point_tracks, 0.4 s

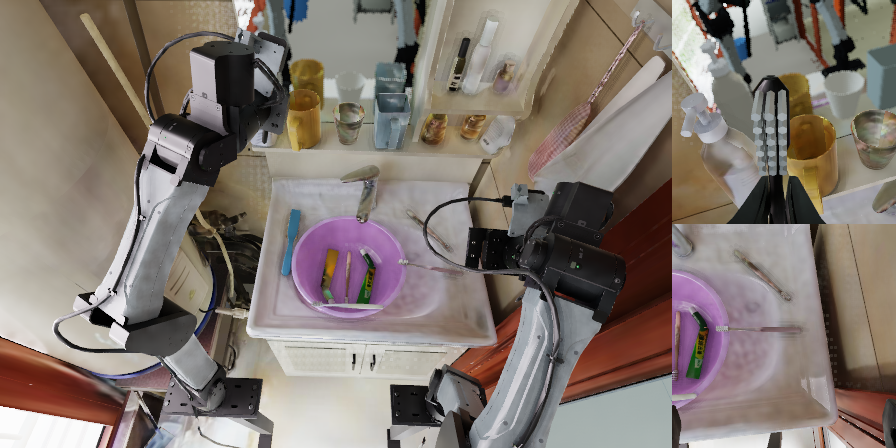R 284 42 608, 8 -4 100, 99 9 -8, 98. L -113 -231 596, 14 -61 78, 95 30 6, 10. Camera 873, -1 -57 -82
0: (532.8, 258.1, 0.488)
1: (465.0, 245.1, 0.612)
2: (535.1, 251.7, 0.603)
10: (245.1, 114.0, 0.503)
11: (278.1, 91.1, 0.597)
12: (260.9, 85.4, 0.595)

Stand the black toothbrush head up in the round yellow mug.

0: (532.7, 258.2, 0.488)
1: (464.9, 245.2, 0.612)
2: (535.0, 251.8, 0.603)
10: (260.2, 88.0, 0.521)
11: (280.4, 52.7, 0.598)
12: (268.7, 51.3, 0.598)
